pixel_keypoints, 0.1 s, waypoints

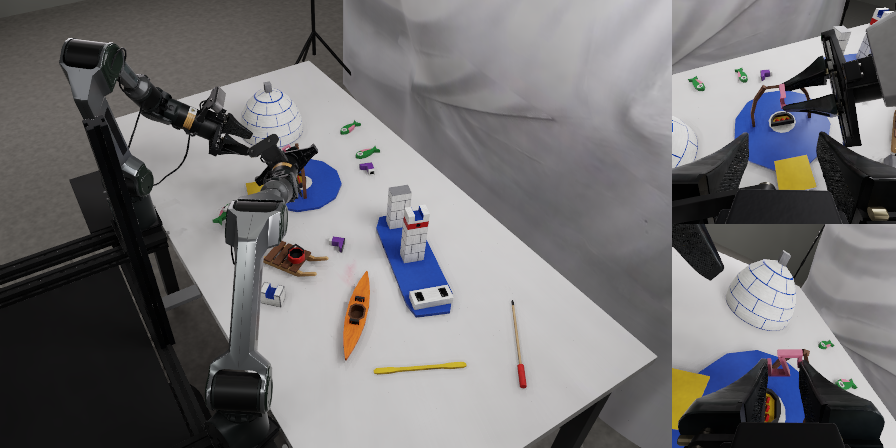R -117 -168 1489, 0 -44 90, 86 -46 -22, 29. L -220 -197 1469, 87 34 35, 3 68 -73, 63. Camera 1009, 0 -73 -69

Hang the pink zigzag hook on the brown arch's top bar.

R457423499451403498464390500 L362348500408394498411362502
